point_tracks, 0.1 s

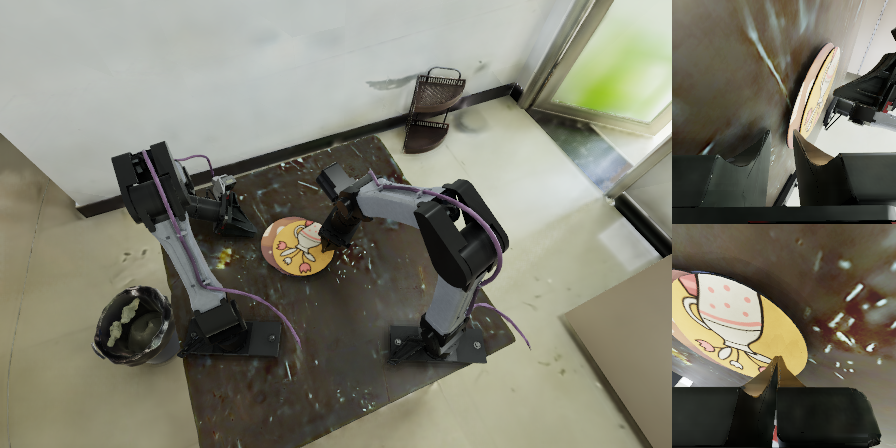R -26 58 900, -27 38 89, 84 55 2, 0. L -225 16 946, 86 19 48, 51 -49 -71, 21. Camera 838, 0 -52 -86
0: (338.9, 229.7, 0.794)
1: (322.4, 244.9, 0.900)
2: (329.1, 249.2, 0.900)
10: (204.1, 221.5, 0.889)
11: (253.6, 226.4, 0.932)
12: (248.4, 233.8, 0.961)

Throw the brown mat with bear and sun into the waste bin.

0: (338.8, 230.3, 0.792)
1: (322.3, 245.0, 0.899)
2: (329.0, 249.3, 0.899)
10: (205.2, 224.3, 0.889)
11: (254.6, 229.4, 0.932)
12: (249.3, 236.9, 0.961)
